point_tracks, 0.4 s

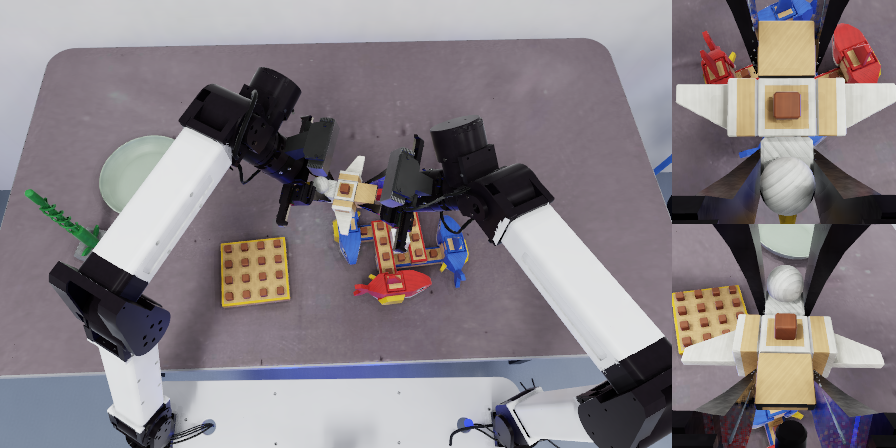R 49 -44 710, -73 1 69, 22 -94 25, 31. L -16 -54 726, 57 34 75, -22 94 -26, 28. Camera 866, 1 -41 -91
0: (435.7, 191.0, 0.627)
1: (364.3, 211.4, 0.703)
2: (370.9, 180.6, 0.716)
10: (275.2, 155.9, 0.635)
11: (322.3, 203.9, 0.720)
12: (329.1, 176.0, 0.732)

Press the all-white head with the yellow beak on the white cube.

0: (432.7, 191.6, 0.628)
1: (362.3, 203.1, 0.705)
2: (364.6, 191.0, 0.710)
10: (280.3, 157.4, 0.631)
11: (332.2, 198.2, 0.714)
12: (335.3, 186.4, 0.719)
